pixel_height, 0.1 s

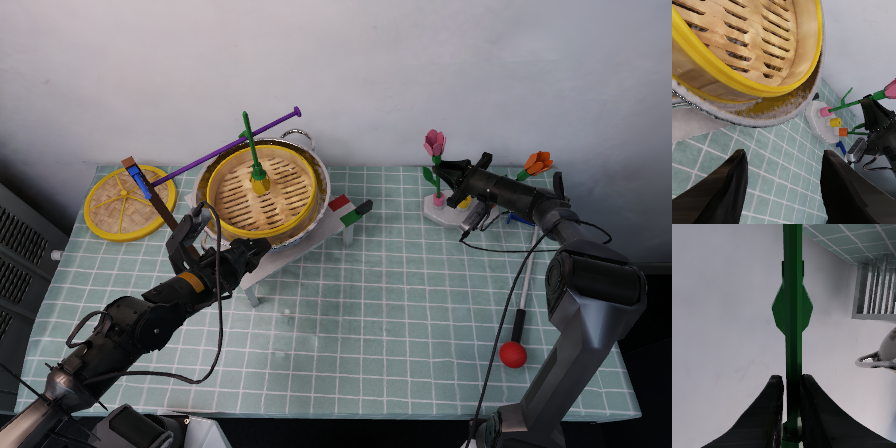R 221 685 529, -72 27 63, -63 12 -77, 8. L -136 597 291, 48 53 69, 60 -78 18, 39. Camera 849, 0 87 50, 100 0 0

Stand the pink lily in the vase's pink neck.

R440176142497500500496 L256251252500500500501
